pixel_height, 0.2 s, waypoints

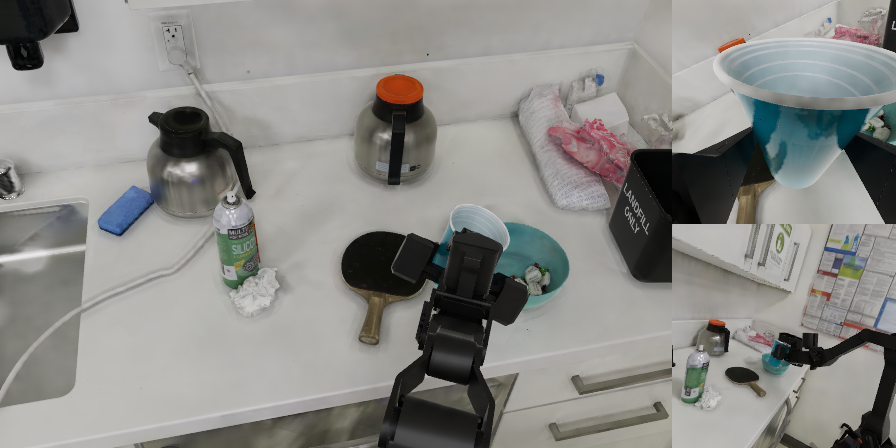R 198 726 660, 18 38 91, 91 28 -30, 74. Camera 870, 1 70 71, 100 -2 0

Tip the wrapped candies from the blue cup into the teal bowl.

R443294098497492469497
